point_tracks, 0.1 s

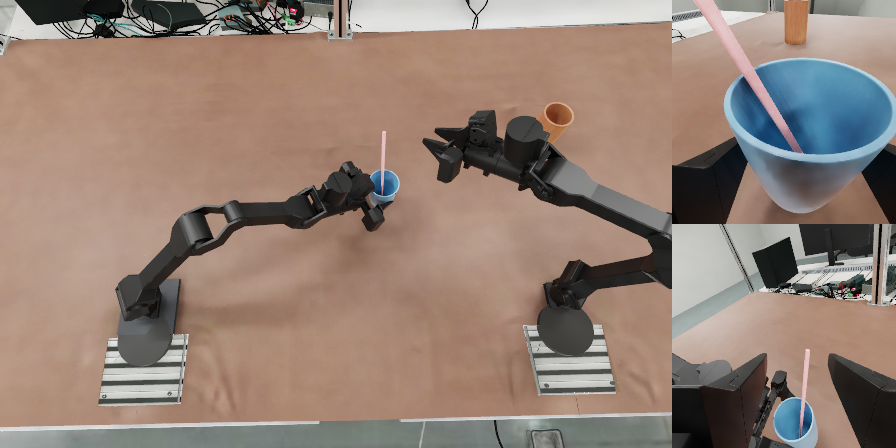R 204 -181 834, -78 -42 47, 63 -55 55, 46. L 121 -89 1062, 84 -26 49, 44 84 -32, 69. Camera 1043, -1 -36 -93
0: (489.0, 156.9, 0.777)
1: (426.0, 144.2, 0.816)
2: (441.7, 130.5, 0.852)
10: (344.2, 200.8, 1.004)
11: (389.7, 204.2, 1.048)
12: (373.6, 176.9, 1.076)

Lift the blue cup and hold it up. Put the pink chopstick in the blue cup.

0: (489.0, 157.0, 0.777)
1: (426.0, 144.2, 0.816)
2: (441.7, 130.5, 0.851)
10: (344.0, 204.1, 1.023)
11: (385.0, 201.0, 1.073)
12: (376.4, 186.4, 1.089)
